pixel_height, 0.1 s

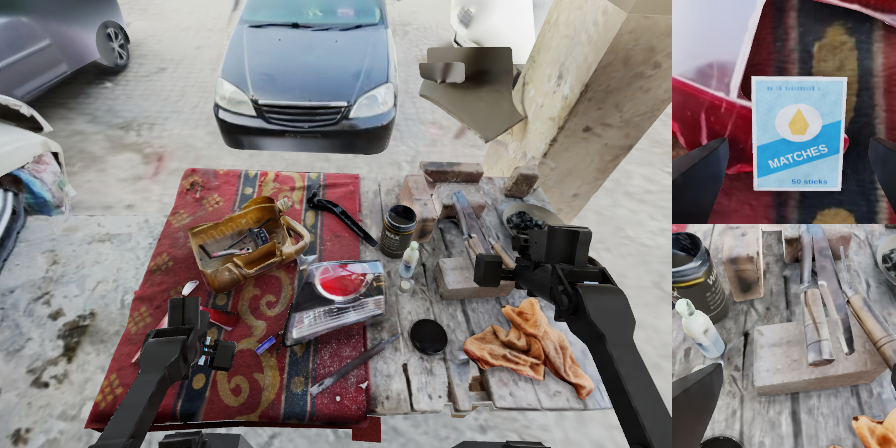R 377 585 411, 2 66 75, 100 1 -4, 86. L -309 807 304, -22 90 37, 97 25 -4, 70. Camera 851, 2 75 66, 100 -3 0

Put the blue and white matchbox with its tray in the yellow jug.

R507264266500500500500 L195350041500501500499
